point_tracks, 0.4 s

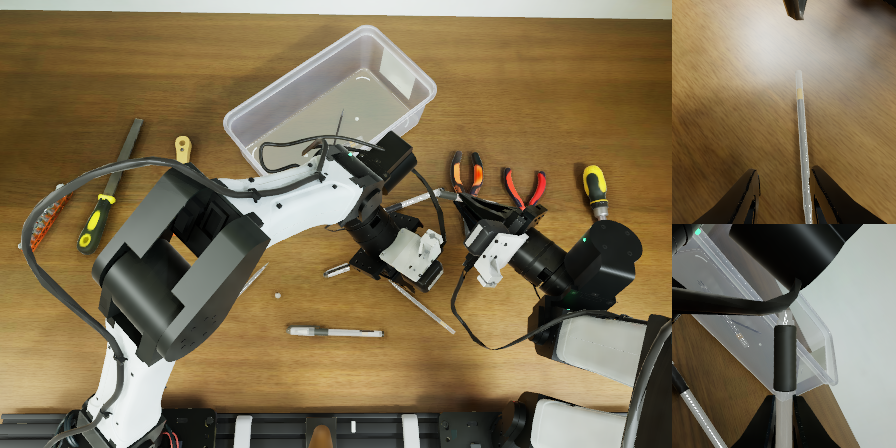R 178 -30 661, -68 -63 39, 41 -76 -51, 10. L 116 82 711, 58 66 49, -64 73 -22, 26. Camera 747, 1 -36 -93
0: (538.8, 259.5, 0.615)
1: (459.6, 210.9, 0.669)
2: (471.5, 193.8, 0.654)
10: (370.4, 226.3, 0.653)
11: (404.7, 291.2, 0.706)
12: (423.7, 267.5, 0.717)

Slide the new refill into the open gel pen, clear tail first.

0: (538.9, 259.4, 0.615)
1: (461.6, 207.9, 0.666)
2: (469.6, 196.6, 0.656)
10: (367.4, 234.3, 0.670)
11: (401.0, 300.1, 0.717)
12: (419.0, 277.0, 0.731)
